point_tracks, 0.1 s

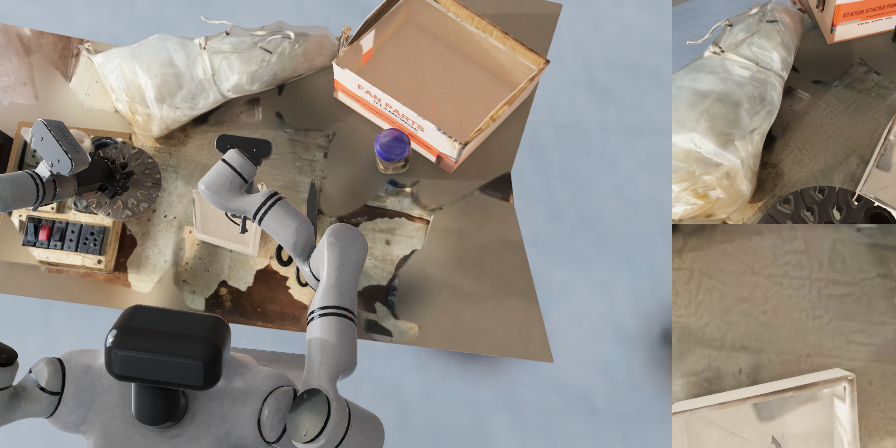R -153 -10 1446, 3 20 98, 99 11 -5, 5. L -382 -94 1323, 46 -19 87, 61 78 -15, 14. Camera 1462, -2 -19 -98
0: (249.2, 205.0, 1.329)
1: (251.6, 218.2, 1.447)
2: (264.1, 219.6, 1.445)
10: (71.6, 180.7, 1.219)
11: (128.6, 178.6, 1.321)
12: (117.9, 164.2, 1.326)

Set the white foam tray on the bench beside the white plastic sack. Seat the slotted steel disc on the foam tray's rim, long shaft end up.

0: (250.1, 204.3, 1.334)
1: (253.4, 217.3, 1.452)
2: (263.4, 218.5, 1.451)
10: (70.9, 176.4, 1.214)
11: (127.7, 171.4, 1.314)
12: (121.7, 162.6, 1.317)
